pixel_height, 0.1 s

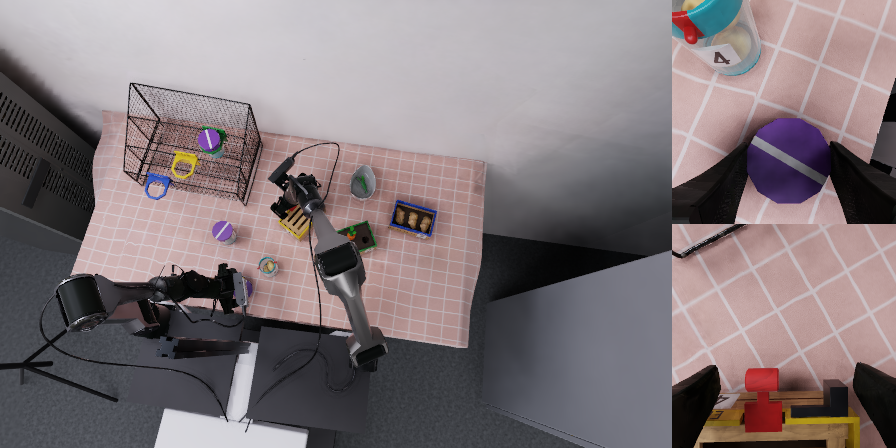R -136 1162 442, -24 95 20, 63 -1 78, 99. L -272 1192 163, 41 91 9, 20 1 -98, 59. Camera 1212, 1 96 29, 100 -1 0

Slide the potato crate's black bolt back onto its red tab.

R290198050500500499495 L242290020500500500459
